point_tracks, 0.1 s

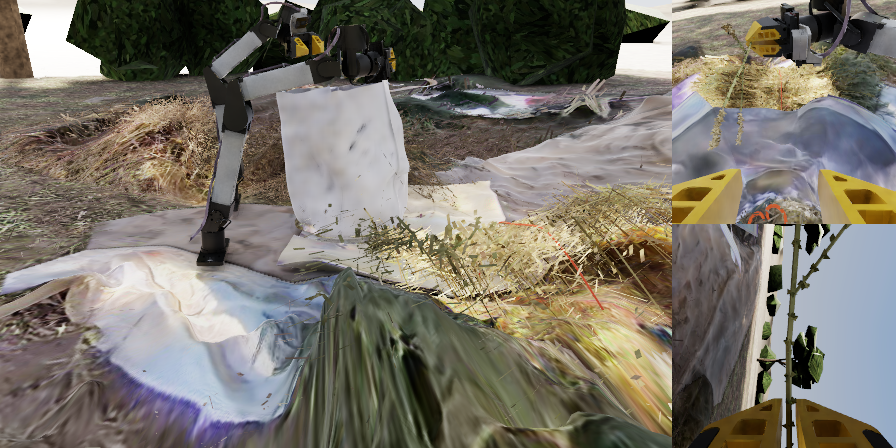R 144 -436 1784, 57 -28 77, -14 -96 -24, 5. L -71 -526 2022, 50 43 -76, -87 25 -43, 38. Camera 628, 1 -96 -29
0: (366.2, 64.2, 1.691)
1: (390.9, 64.7, 1.787)
2: (389.7, 55.1, 1.781)
10: (294.6, 40.8, 2.113)
11: (304.0, 50.9, 2.009)
12: (320.9, 48.2, 2.034)

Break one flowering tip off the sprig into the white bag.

0: (366.1, 64.2, 1.691)
1: (390.7, 63.8, 1.786)
2: (389.7, 56.1, 1.782)
10: (295.4, 41.1, 2.113)
11: (304.9, 51.3, 2.009)
12: (321.8, 48.6, 2.034)
